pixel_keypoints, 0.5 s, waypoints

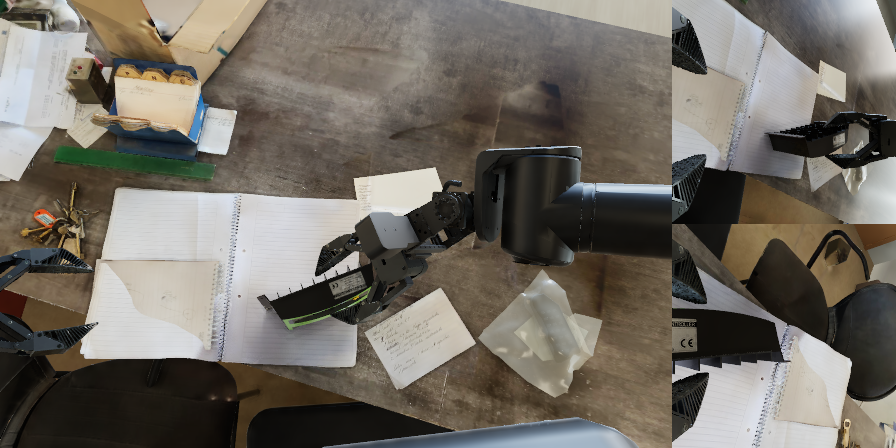R -16 108 717, -69 49 53, -36 -87 33, 63. L -326 100 645, 74 4 67, 26 90 -34, 73. Camera 800, 0 -35 -94

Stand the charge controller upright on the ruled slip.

R548550484492617498485590474 L123612495225657495220553498
